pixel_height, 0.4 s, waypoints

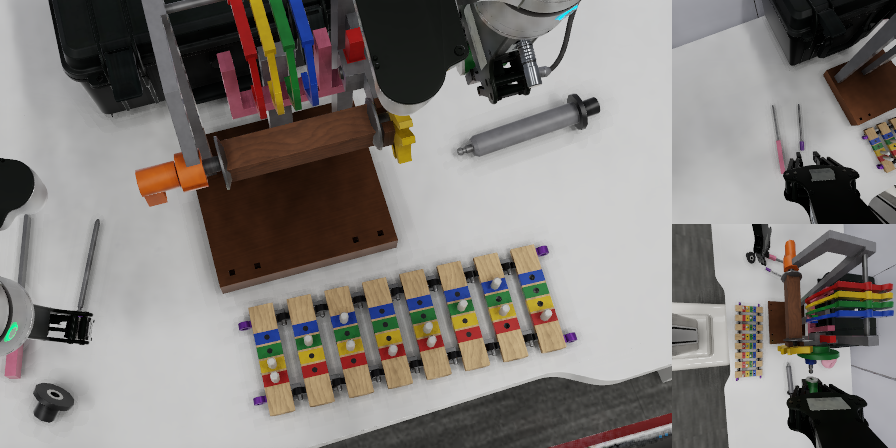R 101 573 333, -3 97 25, -27 -25 93, 20. L -240 763 180, 2 98 18, 100 0 -10, 28. Camera 822, 0 94 34, 100 0 0

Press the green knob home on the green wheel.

R472057249500500500487 L057327059500500500501
